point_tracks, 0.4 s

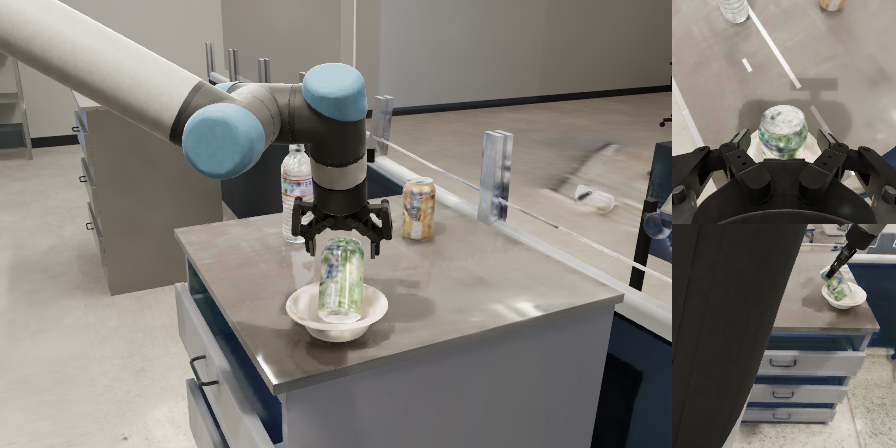R 11 41 957, 4 71 70, 99 4 -10, 85. Camera 476, 0 -94 -35
0: (340.2, 191.7, 0.873)
1: (309.0, 249.4, 0.961)
2: (377.4, 252.2, 0.952)

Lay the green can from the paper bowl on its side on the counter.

0: (340.4, 211.2, 0.896)
1: (316.5, 265.4, 0.985)
2: (369.2, 268.1, 0.977)
